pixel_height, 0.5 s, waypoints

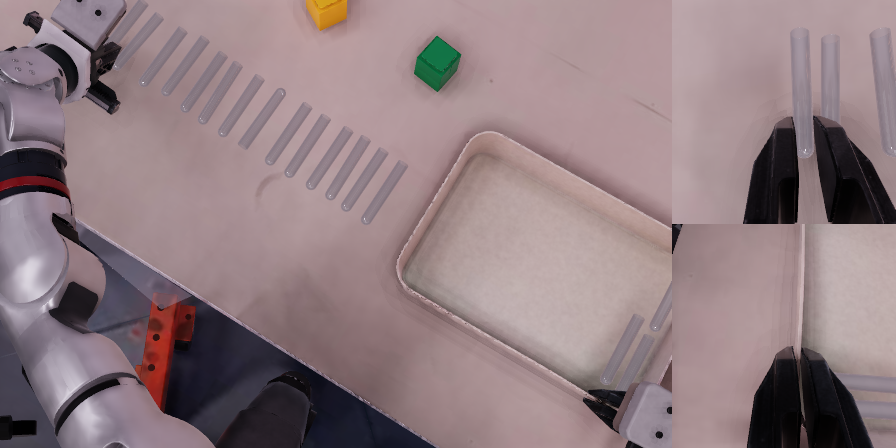R 233 879 70, -64 65 42, 45 -13 88, 4. L -229 901 425, 27 75 61, 82 15 -55, 11. Camera 922, 0 97 26, 100 0 0

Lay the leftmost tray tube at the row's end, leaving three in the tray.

R598401043500500500496 L100052010500498502489
